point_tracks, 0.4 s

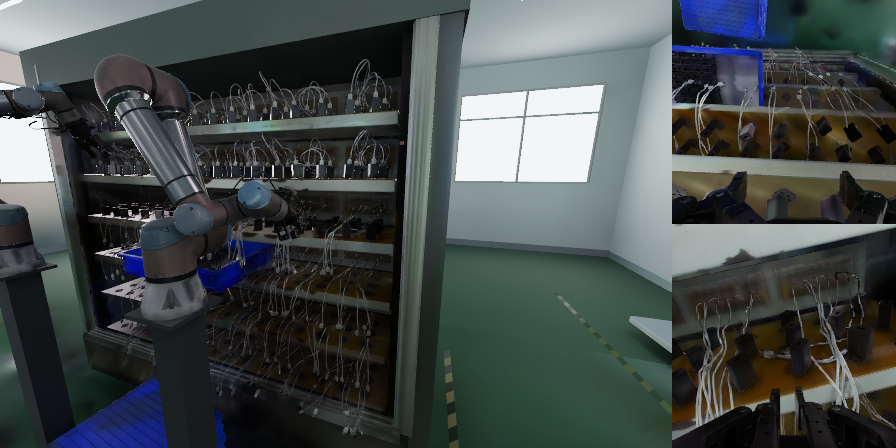R -129 7 991, 31 29 90, 88 27 -39, 17. L -1113 -314 1256, 18 77 61, -94 -4 34, 87. Camera 295, 0 -98 -19
0: (285.9, 215.7, 0.883)
1: (297.4, 224.6, 0.998)
2: (305.6, 227.3, 0.984)
10: (81.8, 132.9, 1.183)
11: (94.0, 158.2, 1.274)
12: (108.6, 157.2, 1.238)

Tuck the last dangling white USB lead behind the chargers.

0: (305.8, 212.3, 0.887)
1: (318.0, 219.9, 1.001)
2: (321.8, 227.7, 0.985)
